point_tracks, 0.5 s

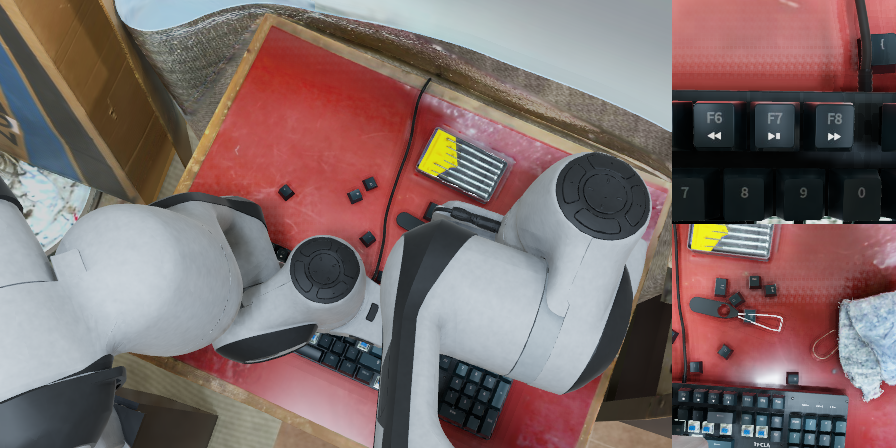R 186 47 877, -2 24 97, 94 33 -6, 78. L -11 113 1114, 0 24 97, 92 39 -10, 14. Camera 1166, 0 -24 -97
0: (544.8, 244.5, 0.761)
1: (470.2, 253.8, 0.880)
2: (560.1, 285.6, 0.874)
10: (326.3, 295.4, 0.998)
11: (339.3, 314.9, 1.113)
12: (315.5, 304.7, 1.116)

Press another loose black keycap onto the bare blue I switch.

10: (326.2, 295.4, 1.006)
11: (338.2, 314.4, 1.121)
12: (316.7, 305.0, 1.124)
